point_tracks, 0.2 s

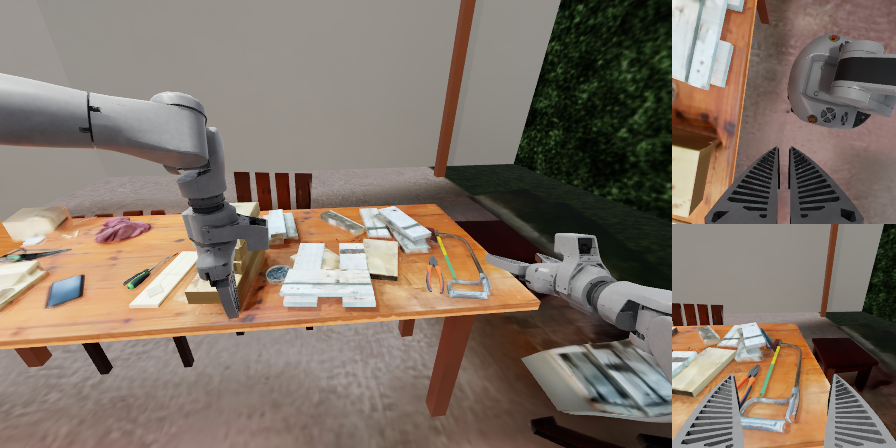R 460 88 703, 0 -14 99, 100 -1 0, 119. L -219 183 579, 1 89 45, 25 44 -86, 13. Base. Camera 589, -1 -89 -45
0: (549.1, 272.5, 0.584)
1: (486.3, 258.0, 0.704)
2: (540.2, 257.7, 0.703)
10: (222.6, 263.1, 0.525)
11: (233.0, 315.1, 0.565)
12: (234.2, 304.3, 0.593)
base: (0.000, 0.000, 0.000)

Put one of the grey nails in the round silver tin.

0: (549.1, 272.6, 0.584)
1: (486.4, 258.1, 0.704)
2: (540.2, 257.8, 0.703)
10: (222.6, 263.1, 0.525)
11: (233.0, 315.3, 0.564)
12: (234.2, 304.3, 0.593)
base: (0.010, -0.001, -0.003)
